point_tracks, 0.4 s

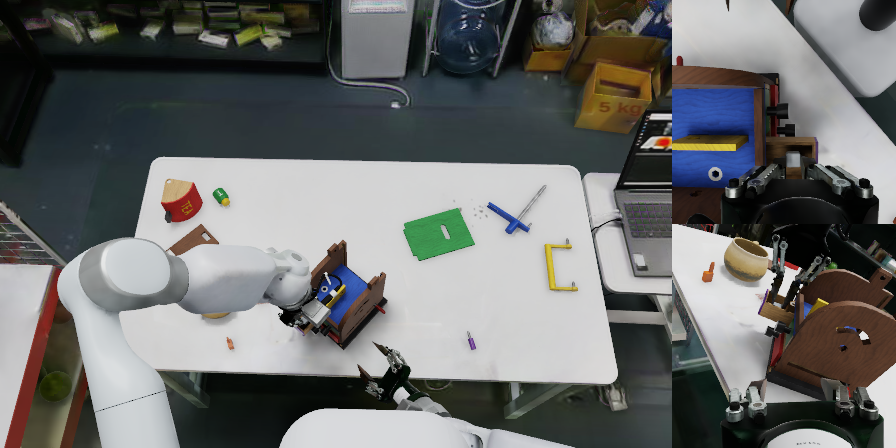R 71 293 1259, -49 -38 79, 54 -84 -8, 61. L -74 221 1310, 6 41 91, -67 69 -27, 16. Camera 1338, -2 -46 -89
0: (398.6, 388.6, 1.164)
1: (357.8, 370.5, 1.262)
2: (377.7, 340.5, 1.256)
10: (297.4, 304.7, 1.201)
11: (298.6, 325.2, 1.305)
12: (309.3, 313.9, 1.315)

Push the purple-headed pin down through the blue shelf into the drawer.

0: (398.6, 388.6, 1.164)
1: (357.7, 370.8, 1.262)
2: (377.8, 340.5, 1.256)
10: (297.2, 304.6, 1.201)
11: (296.2, 327.5, 1.304)
12: (311.2, 311.4, 1.317)
